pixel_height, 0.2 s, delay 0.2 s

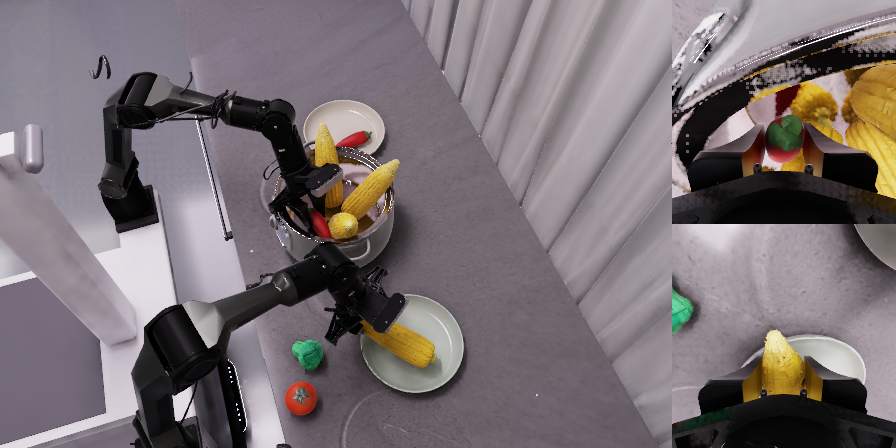R 56 1005 428, 27 96 0, 59 -17 79, 39. L -47 976 642, 28 88 -38, 70 9 71, 31. Camera 1073, 0 84 54, 100 0 0

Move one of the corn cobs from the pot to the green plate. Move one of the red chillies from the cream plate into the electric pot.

R369329059490500496461 L312222094494500504513
